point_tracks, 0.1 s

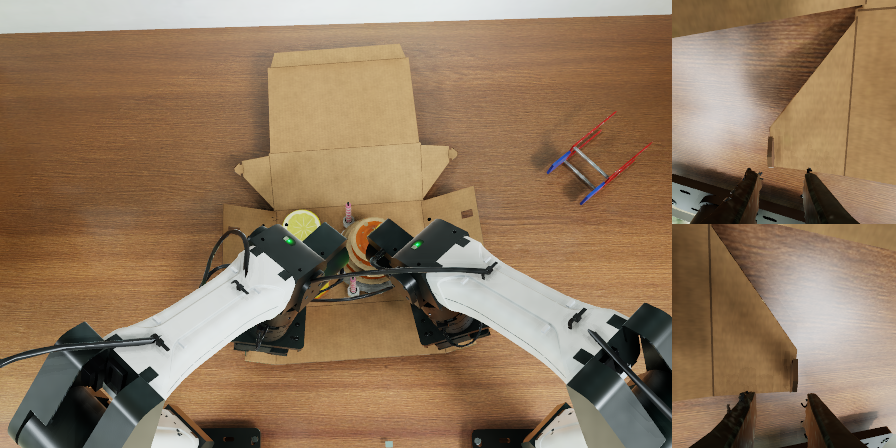R 184 152 793, 38 44 82, 91 -34 -24, 24. L -114 168 795, -28 49 82, 96 17 23, 24. Camera 867, -3 -36 -93
0: (447.0, 303.8, 0.695)
1: (450.6, 335.2, 0.799)
2: (480.4, 326.3, 0.788)
10: (271.7, 311.4, 0.696)
11: (270.8, 344.1, 0.800)
12: (240.4, 340.3, 0.790)

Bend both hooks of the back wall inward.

0: (447.4, 301.1, 0.690)
1: (448.0, 333.0, 0.794)
2: (478.5, 325.7, 0.784)
10: (271.3, 311.1, 0.695)
11: (271.1, 343.3, 0.799)
12: (240.4, 339.8, 0.789)
